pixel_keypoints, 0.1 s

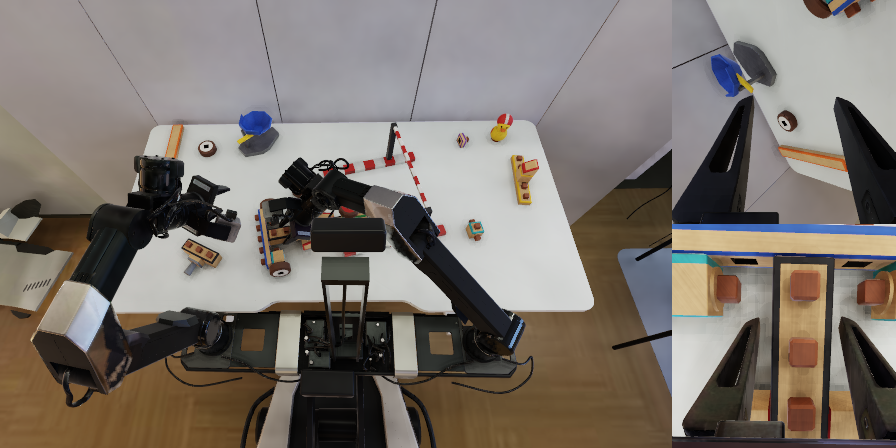R -130 22 926, -58 48 66, -22 -87 44, 48. L -240 -49 761, 32 -20 93, -40 86 32, 48. Camera 859, -2 -47 -88

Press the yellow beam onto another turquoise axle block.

R474475498451530497447494498 L345479500381488501392442499
